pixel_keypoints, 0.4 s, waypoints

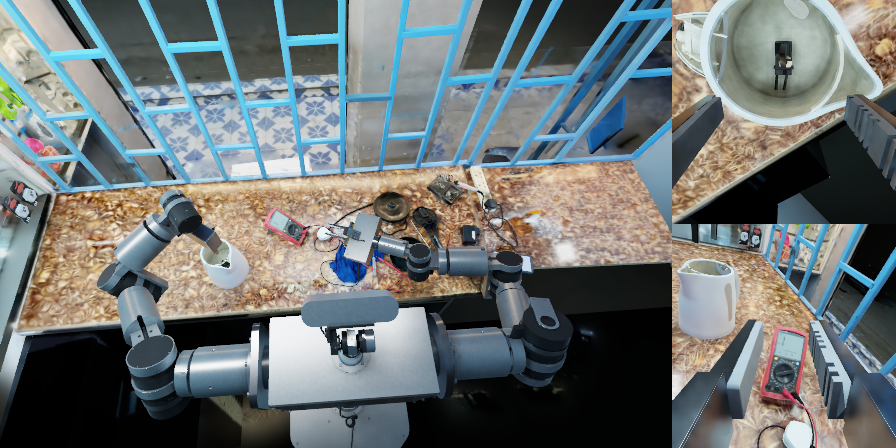R -16 19 1173, -89 -23 39, 32 -93 18, 22. L -422 77 1216, 2 48 88, 84 46 -27, 59. Camera 1332, -2 -47 -88

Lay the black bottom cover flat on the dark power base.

R560531555526537559527523557 L361510500382542501366527499
